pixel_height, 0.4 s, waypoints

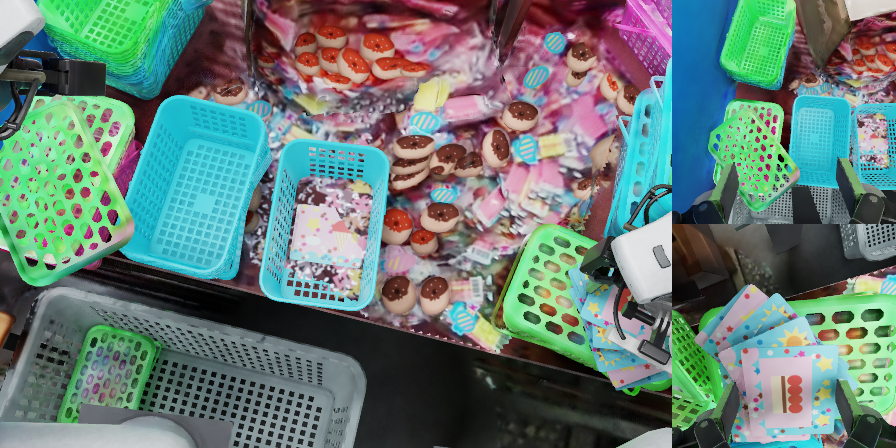R 342 820 153, -3 99 -10, -88 2 47, 88. L -262 565 315, 4 88 47, 99 1 -12, 87. Camera 954, 0 96 29, 100 0 0

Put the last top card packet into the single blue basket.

R621306129499499499501 L042071389500500500501
